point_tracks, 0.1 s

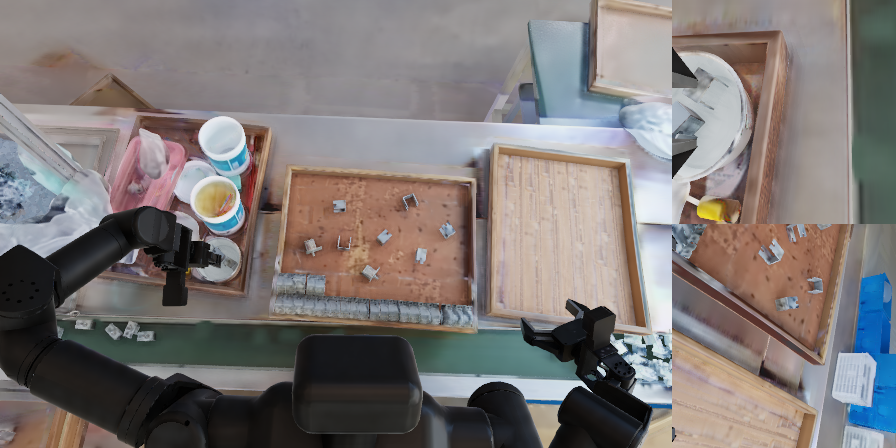R 446 184 1014, -31 -52 80, 93 -32 16, 107. L -321 98 1180, 19 27 94, -98 4 19, 37. Camera 1227, 0 -36 -93
0: (580.8, 348.2, 0.918)
1: (515.1, 318.3, 1.004)
2: (565.2, 298.2, 1.024)
10: (186.1, 252.5, 1.067)
11: (199.2, 262.8, 1.185)
12: (220.2, 262.3, 1.174)

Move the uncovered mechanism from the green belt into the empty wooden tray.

10: (182.8, 248.6, 1.044)
11: (196.7, 259.1, 1.163)
12: (218.2, 258.6, 1.152)
